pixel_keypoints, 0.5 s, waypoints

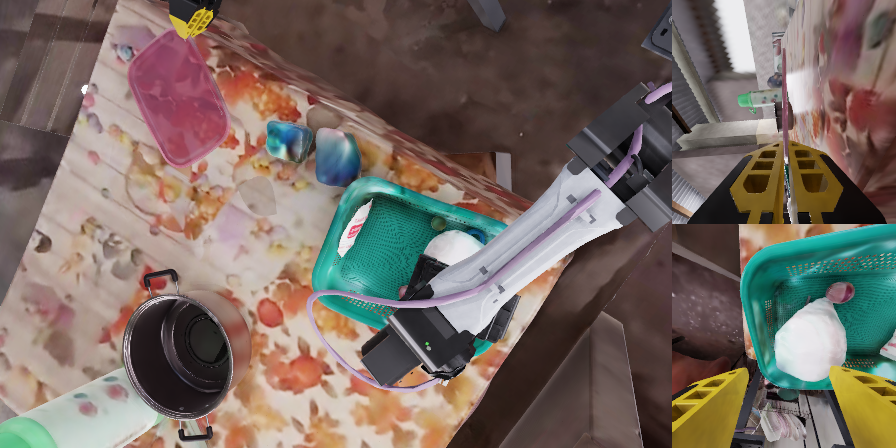R 178 91 792, 37 -3 93, -87 -37 33, 81. L -249 -320 961, -38 87 32, 41 -15 90, 2. Camera 696, -38 10 -92

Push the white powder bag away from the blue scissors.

R692634490726627505644582491 L373121500354214497348211502
